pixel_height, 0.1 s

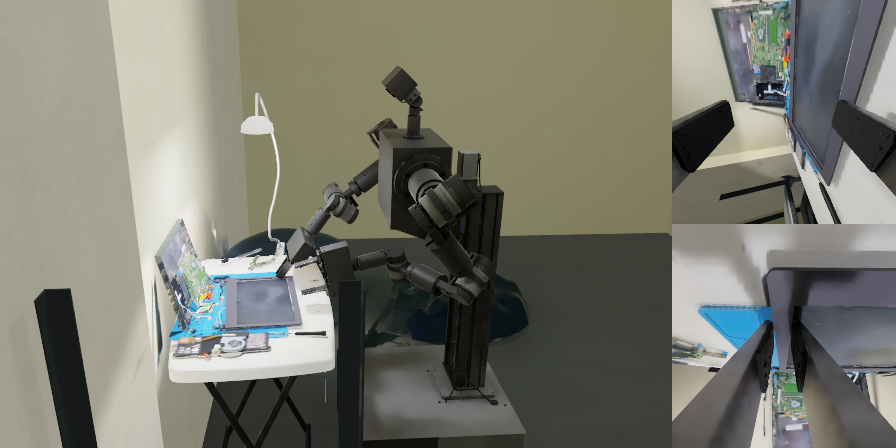R -187 843 1822, -58 81 -10, 16 0 -99, 13. L -104 780 1649, -97 21 -15, 21 98 2, 86. Base. Head 0 46. Camera 871, 0 34 94, 100 0 0

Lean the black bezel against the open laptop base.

R280271037501500494494 L302279091 B500500500 E500500
